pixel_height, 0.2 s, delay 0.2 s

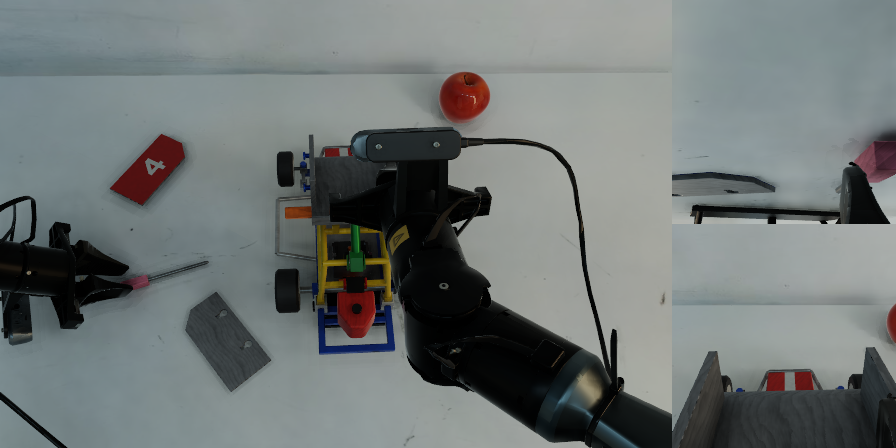R 63 441 346, -5 40 91, 100 0 5, 5. L -289 658 325, 64 73 24, -36 1 93, 25. Camera 684, 0 85 53, 100 0 0

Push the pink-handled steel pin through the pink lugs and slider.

R398166243500500500495 L127282017500500501501
